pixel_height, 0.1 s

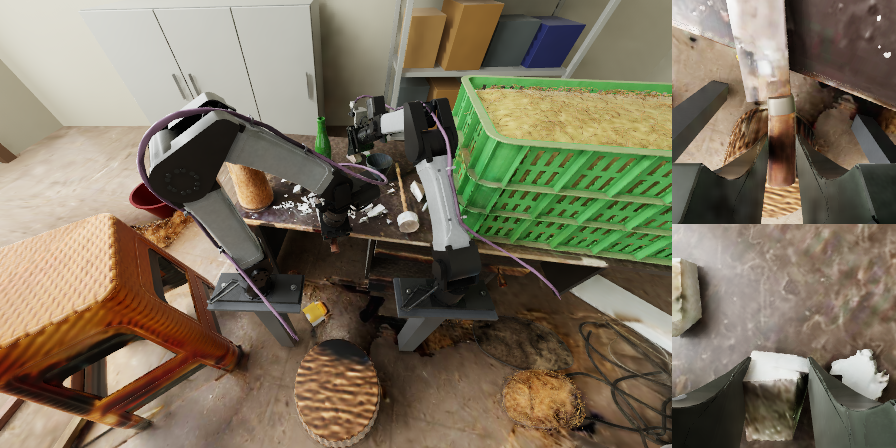R 58 528 838, -50 60 62, 83 13 55, 41. L -19 536 403, -11 91 40, 98 3 19, 21. Camera 562, -2 76 65, 100 2 0

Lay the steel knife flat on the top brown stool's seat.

R355143073497503498486 L332230063498495495482
